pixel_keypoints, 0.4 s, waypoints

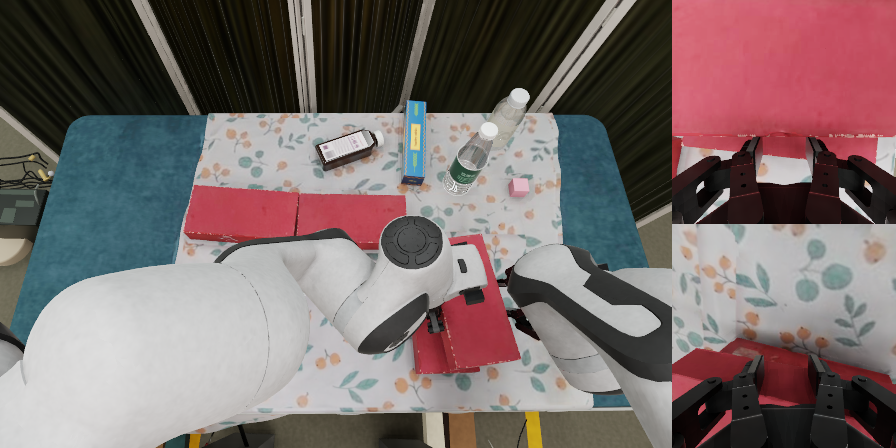R 316 137 750, -24 15 96, 15 98 -11, 40. L 174 145 745, 27 38 88, 15 89 -43, 40. Camera 852, 1 -38 -93

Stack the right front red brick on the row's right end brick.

R692629482645594487649648485 L582595484593641486588598483
